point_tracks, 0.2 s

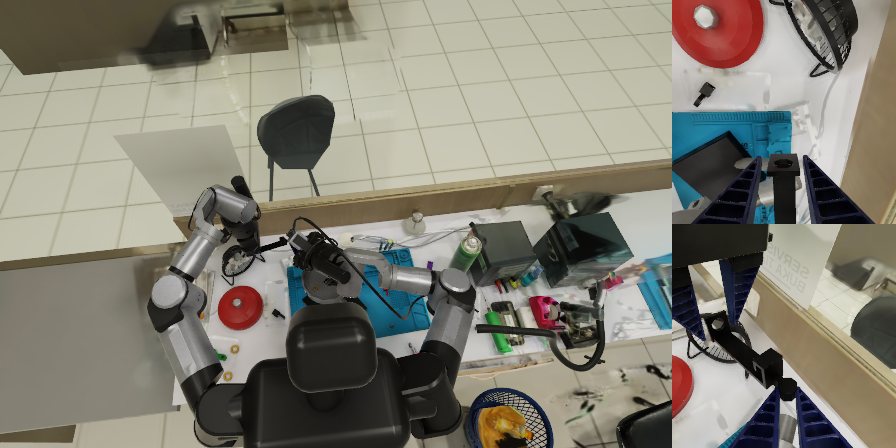R -140 54 1209, -69 -28 67, 54 -82 21, 15. L -251 78 1221, 4 48 88, -18 -86 48, 36. Camera 1323, -2 -51 -86
0: (316.7, 253.4, 1.129)
1: (289.1, 245.5, 1.205)
2: (295.2, 236.5, 1.213)
10: (249.4, 231.0, 1.116)
11: (257.4, 240.5, 1.235)
12: (258.8, 256.1, 1.208)

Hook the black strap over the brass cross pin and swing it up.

0: (316.7, 253.5, 1.129)
1: (290.4, 243.6, 1.207)
2: (293.9, 238.4, 1.211)
10: (247.9, 228.3, 1.101)
11: (256.2, 238.3, 1.220)
12: (257.5, 254.1, 1.193)
